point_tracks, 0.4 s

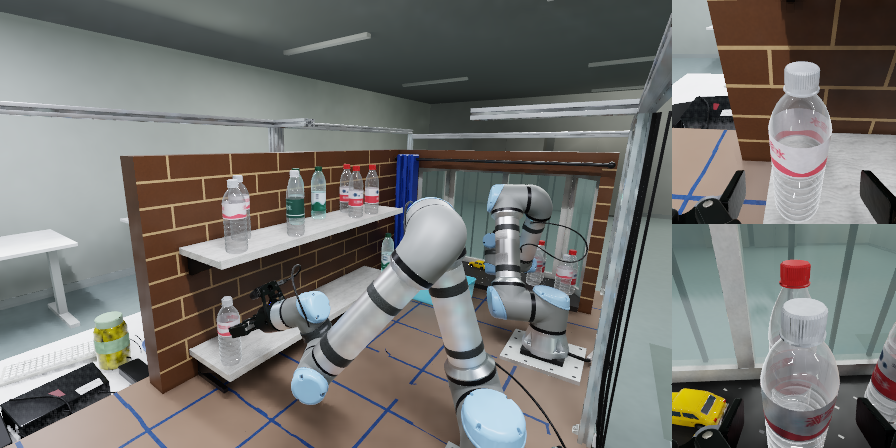R 927 163 1925, 59 26 76, 75 15 -64, 87. L -273 293 1023, -74 30 60, 58 -18 80, 88. Camera 774, 0 -97 -22
0: (499.4, 249.1, 1.834)
1: (494.5, 251.8, 1.959)
2: (515.2, 255.8, 1.890)
10: (268.1, 318.9, 0.951)
11: (256.4, 317.2, 1.066)
12: (227.2, 332.2, 0.980)

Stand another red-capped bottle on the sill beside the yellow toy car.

0: (497.5, 245.8, 1.798)
1: (492.6, 248.6, 1.923)
2: (513.7, 252.6, 1.855)
10: (268.1, 318.8, 0.951)
11: (256.4, 317.1, 1.066)
12: (227.3, 332.1, 0.980)
